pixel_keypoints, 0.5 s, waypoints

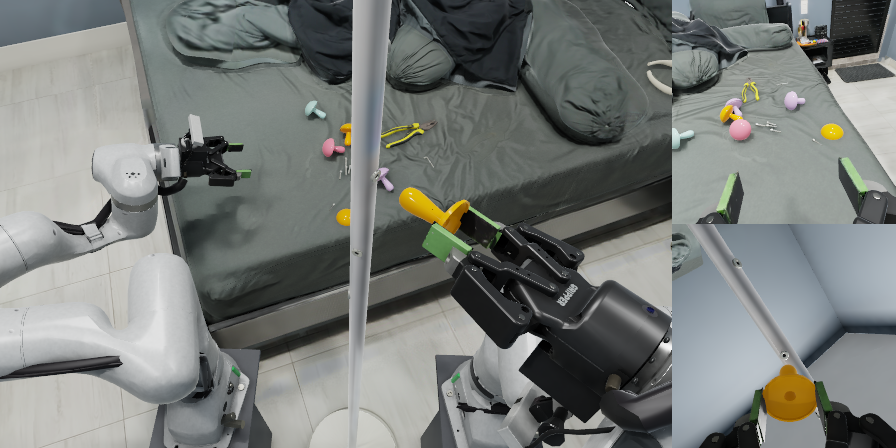R 100 5 424, -71 -56 42, -65 31 -70, 48. L -221 -159 1245, 91 -8 40, 31 78 -55, 88. Camera 1138, -1 -55 -83

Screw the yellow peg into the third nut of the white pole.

R727605548607479503592495569 L363407500417426502407384498
